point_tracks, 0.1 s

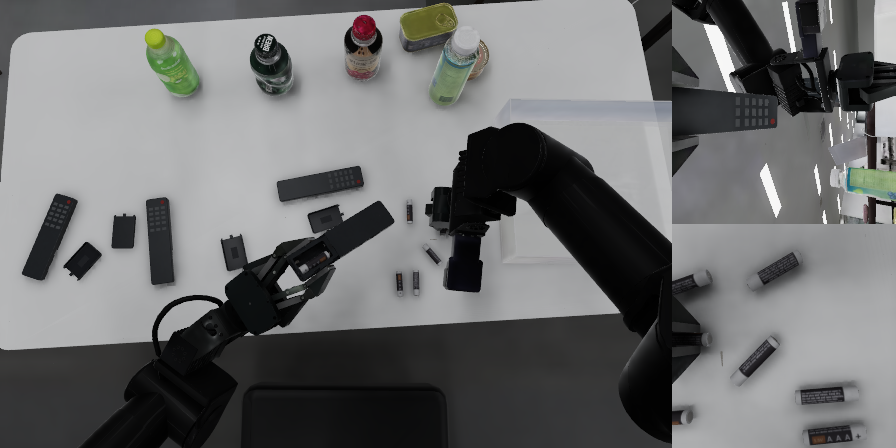R 188 -3 851, 2 20 98, -99 -10 4, 10. L -27 45 640, 77 -59 -23, -57 -81 17, 38. Camera 853, -2 -20 -98
0: (461.0, 205.9, 0.734)
1: (453.7, 223.0, 0.851)
2: (436.3, 221.3, 0.852)
10: (247.3, 309.4, 0.668)
11: (302.5, 240.4, 0.645)
12: (327.4, 276.8, 0.635)

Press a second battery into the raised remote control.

0: (461.2, 205.1, 0.731)
1: (450.7, 221.8, 0.849)
2: (439.1, 220.6, 0.849)
10: (247.4, 309.4, 0.668)
11: (305.9, 245.3, 0.644)
12: (324.0, 271.9, 0.636)
